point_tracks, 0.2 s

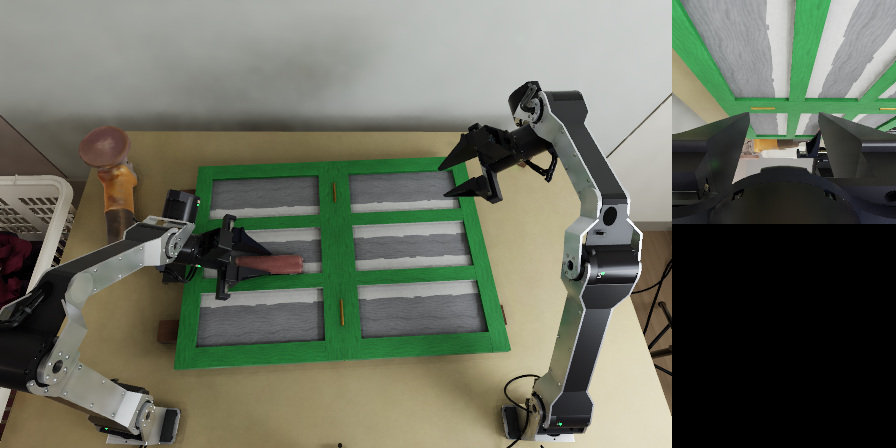R 219 -87 782, -71 35 61, 6 89 -45, 60. L -141 78 789, 82 22 53, -4 -90 43, 38. Camera 810, 1 -45 -89
0: (505.6, 152.1, 0.709)
1: (443.1, 163.6, 0.800)
2: (450.6, 197.6, 0.765)
10: (205.3, 252.1, 0.726)
11: (265.7, 249.4, 0.802)
12: (264.6, 276.9, 0.776)

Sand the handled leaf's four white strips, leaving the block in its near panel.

0: (505.6, 152.1, 0.709)
1: (443.0, 163.5, 0.800)
2: (450.5, 197.8, 0.764)
10: (195.5, 253.3, 0.727)
11: (256.0, 259.4, 0.796)
12: (255.6, 268.8, 0.787)
